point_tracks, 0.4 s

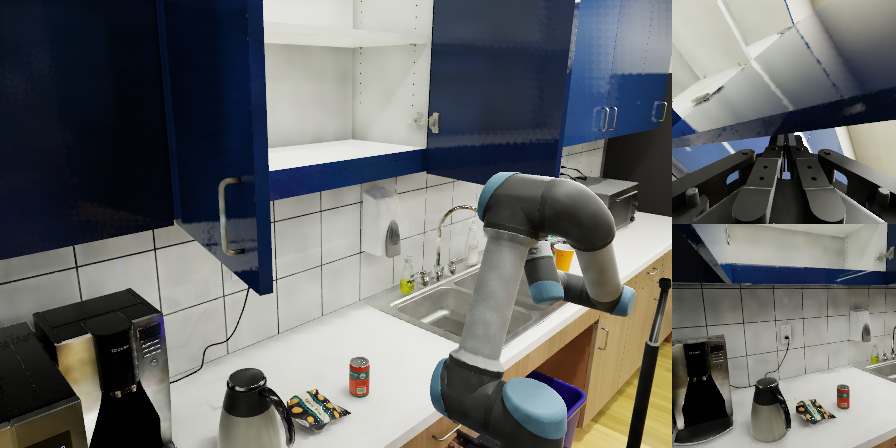R 485 -90 1363, -13 -93 33, 86 -27 -42, 1. Camera 850, 0 -96 -27
0: (529.9, 232.6, 1.323)
1: (514.1, 191.5, 1.368)
2: (522.3, 189.0, 1.359)

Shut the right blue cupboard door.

0: (512.4, 235.8, 1.289)
1: (497.1, 193.4, 1.333)
2: (504.8, 191.1, 1.324)
